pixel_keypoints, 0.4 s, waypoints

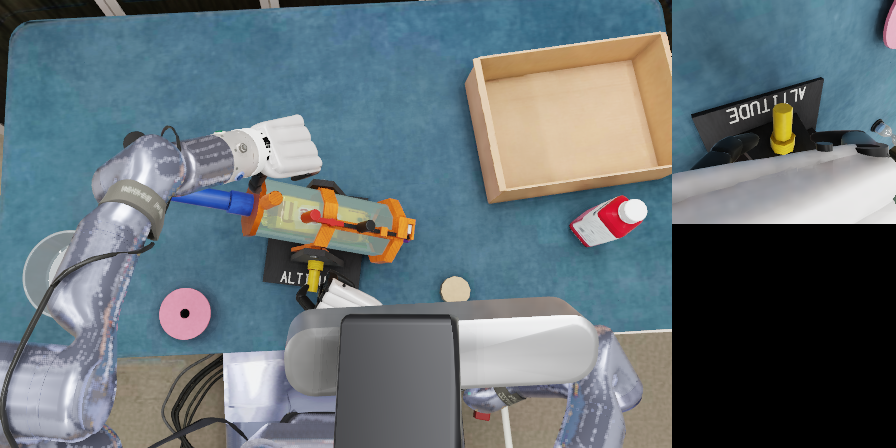R -24 116 1029, -45 -17 88, -86 -18 -48, 45, tips -32 72 150, -33 130 148, -39 82 102, -49 85 83, -67 89 77. L -86 -61 848, -17 56 81, 85 -34 41, 49, tips 40 69 147, 44 132 141, 48 81 97, 58 84 76, 74 85 68. Camera 1124, 0 -17 -99

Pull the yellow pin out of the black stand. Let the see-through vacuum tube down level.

R507617537491592532463586535t500500500 L447383542457451536419472539t500500500
